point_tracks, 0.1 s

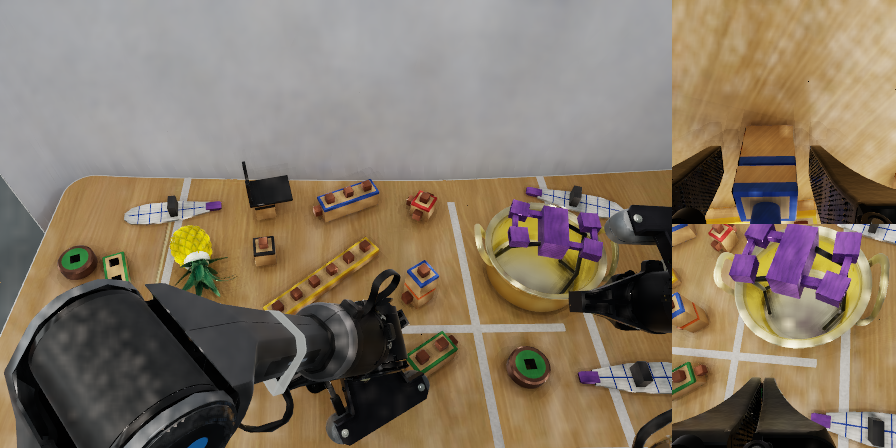R 289 85 574, -23 14 96, 97 4 23, 2. L -3 171 666, -17 33 93, -87 40 -30, 56. Camera 661, 0 -60 -80
0: (695.9, 300.5, 0.458)
1: (589.4, 300.8, 0.571)
2: (606.5, 300.9, 0.576)
10: (352.6, 346.6, 0.555)
11: (307.4, 371.7, 0.654)
12: (359.0, 343.4, 0.677)

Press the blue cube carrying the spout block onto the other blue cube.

0: (696.0, 300.5, 0.458)
1: (589.1, 300.8, 0.571)
2: (606.9, 300.8, 0.576)
10: (350.5, 345.6, 0.562)
11: (305.7, 370.9, 0.661)
12: (356.3, 342.4, 0.685)
